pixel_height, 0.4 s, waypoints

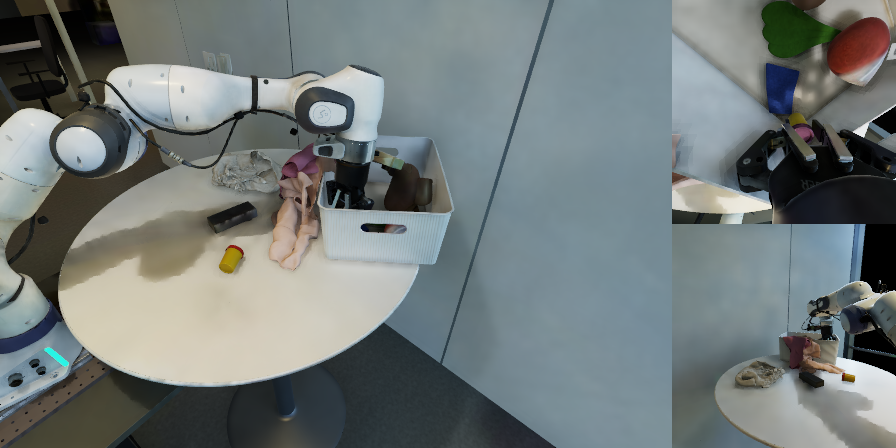R 19 536 683, -11 98 -15, 64 -5 -77, 44. Camera 612, 0 62 79, 100 0 0

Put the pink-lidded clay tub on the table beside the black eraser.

R340159246512484471460
